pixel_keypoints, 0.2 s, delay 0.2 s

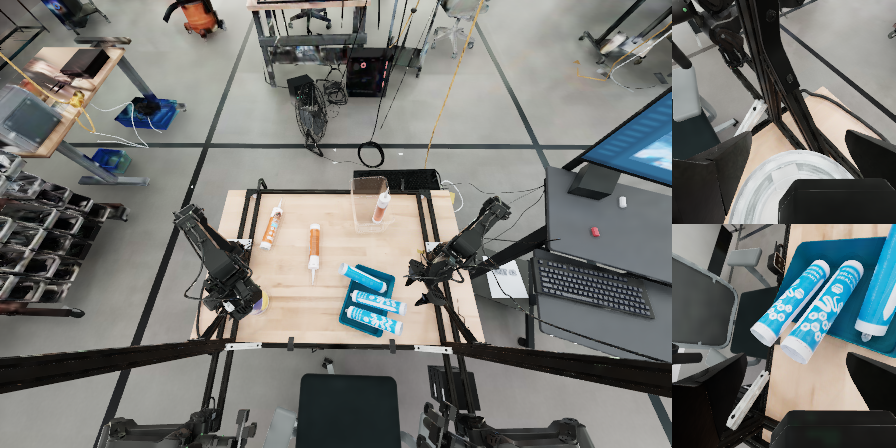R 273 249 793, -48 75 46, -11 -57 81, 79. L -384 293 754, -44 80 41, -78 -57 26, 77. Camera 1031, -1 -42 -91

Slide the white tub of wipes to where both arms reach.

R598571500582624495569586506 L399593524381613524400644521
